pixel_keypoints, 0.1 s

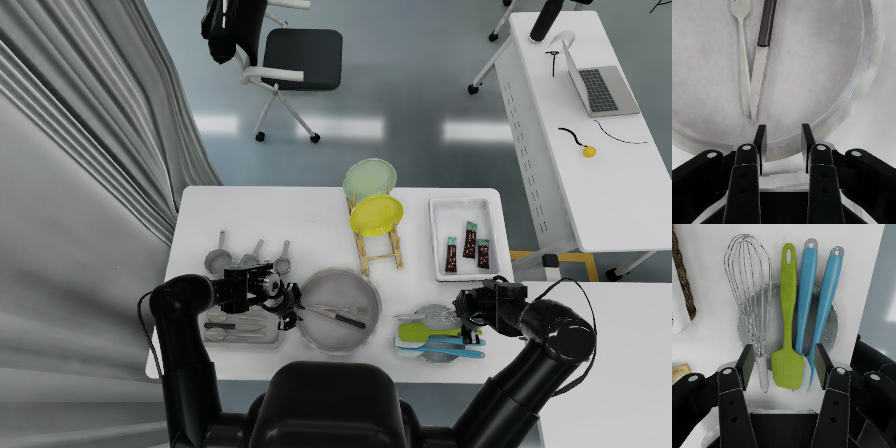R 346 276 1092, 1 42 91, 1 91 -42, 60. L -108 265 1162, 33 44 84, -17 90 -40, 31. Camera 1268, -1 -41 -91

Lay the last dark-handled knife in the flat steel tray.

R636634500621624502625671499 L470618496483650495489620497
